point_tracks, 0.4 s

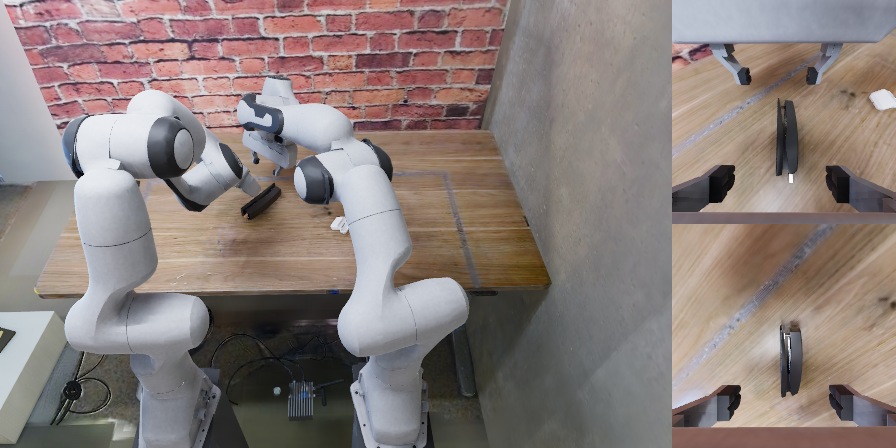R -221 -183 1489, -21 83 52, 78 47 -42, 77. L -289 -119 1426, 26 37 89, 77 48 -42, 78. Camera 1113, 0 -67 -74
0: (271.5, 131.0, 1.426)
1: (255.4, 160.0, 1.509)
2: (277.3, 172.6, 1.468)
10: (222.1, 166.0, 1.319)
11: (252.1, 192.2, 1.406)
12: (230.0, 177.9, 1.447)

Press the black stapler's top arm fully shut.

0: (271.5, 129.0, 1.422)
1: (255.1, 158.1, 1.505)
2: (277.2, 170.9, 1.463)
10: (222.7, 168.6, 1.315)
11: (252.5, 195.2, 1.401)
12: (230.2, 181.0, 1.442)
